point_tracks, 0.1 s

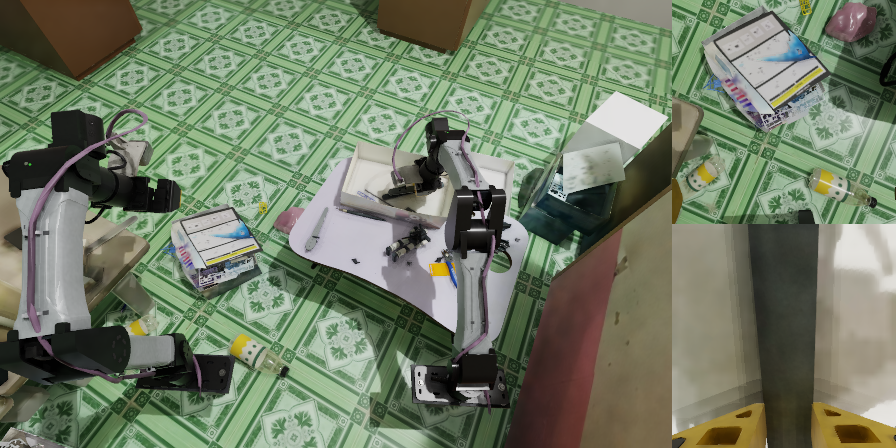R 242 -110 1080, -15 34 93, -20 -93 31, 19. L -374 -51 722, 5 8 100, 100 4 -5, 94. Camera 896, -1 -52 -85
0: (433.4, 167.4, 0.968)
1: (419.1, 193.0, 1.074)
2: (415.7, 181.3, 1.086)
10: (107.3, 187.3, 0.602)
11: (176.0, 199.5, 0.719)
12: (120.1, 197.1, 0.725)

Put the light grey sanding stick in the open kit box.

0: (433.4, 167.4, 0.968)
1: (418.3, 190.2, 1.076)
2: (416.5, 184.2, 1.083)
